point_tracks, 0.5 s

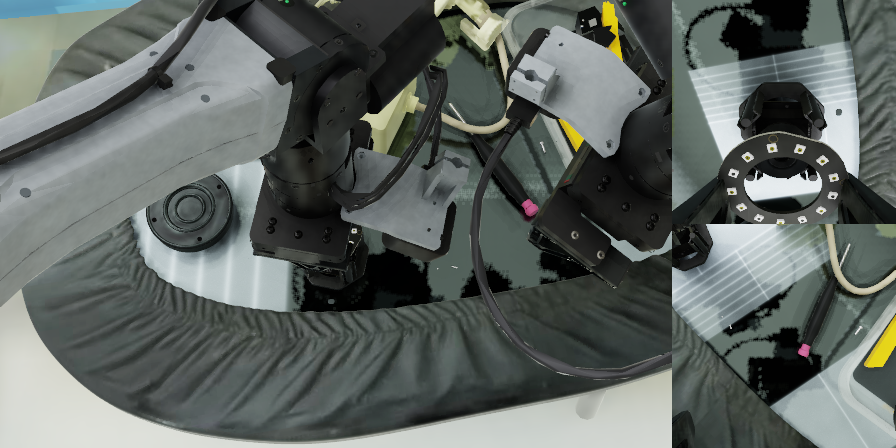R 167 -29 618, -28 15 95, 53 -80 28, 98. L -12 3 687, 5 37 93, -20 91 -35, 54. Camera 700, -7 -37 -93
0: (691.5, 140.8, 0.504)
1: (537.2, 250.2, 0.601)
2: (615.2, 116.5, 0.634)
10: (307.4, 158.9, 0.576)
11: (310.2, 272.2, 0.674)
12: (330.2, 184.5, 0.700)

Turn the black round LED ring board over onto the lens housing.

0: (691.5, 140.8, 0.504)
1: (537.0, 250.6, 0.601)
2: (615.5, 116.2, 0.635)
10: (312.4, 167.9, 0.587)
11: (316.3, 276.0, 0.686)
12: (335.0, 193.2, 0.711)
